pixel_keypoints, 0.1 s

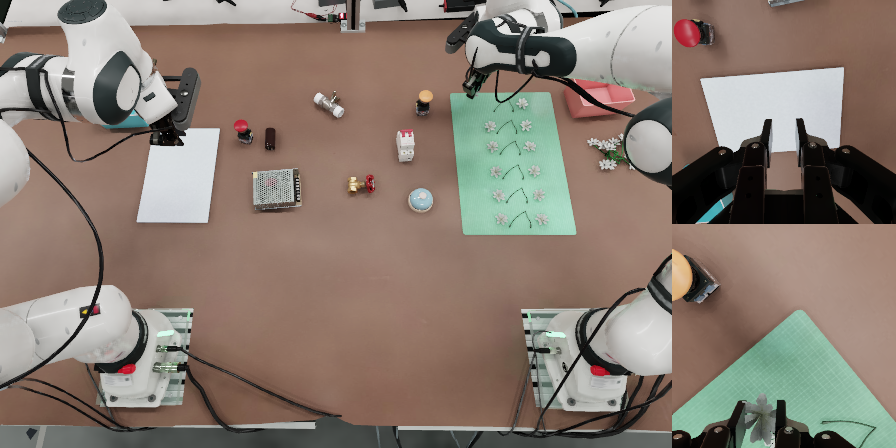R 375 -361 1091, 6 34 94, 66 -71 22, 24. L -357 -197 911, 2 33 95, -10 94 -32, 23. Camera 1032, -3 -33 -94

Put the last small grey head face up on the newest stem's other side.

R668262543651309542654303537 L320323500342381501346361499
